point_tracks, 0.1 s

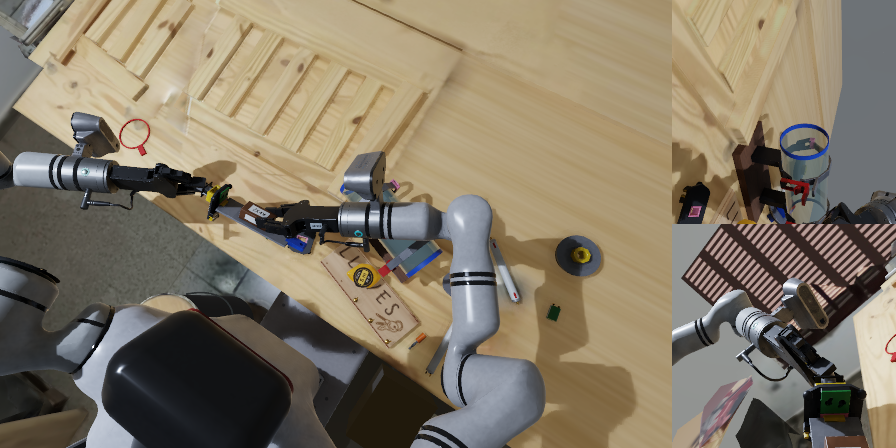R -115 -11 593, -94 -3 33, 30 -52 80, 30. L -241 -69 602, 98 7 19, 20 -33 -92, 14. Camera 763, -10 -20 -97
0: (334.8, 219.3, 0.553)
1: (262.7, 225.1, 0.573)
2: (275.8, 210.6, 0.613)
10: (124.1, 178.1, 0.580)
11: (197.2, 180.5, 0.587)
12: (200.5, 189.0, 0.618)

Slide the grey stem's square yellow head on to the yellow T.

0: (335.0, 219.3, 0.553)
1: (267.0, 220.6, 0.585)
2: (272.3, 214.8, 0.601)
10: (124.0, 180.2, 0.583)
11: (197.5, 184.3, 0.596)
12: (199.4, 189.1, 0.615)
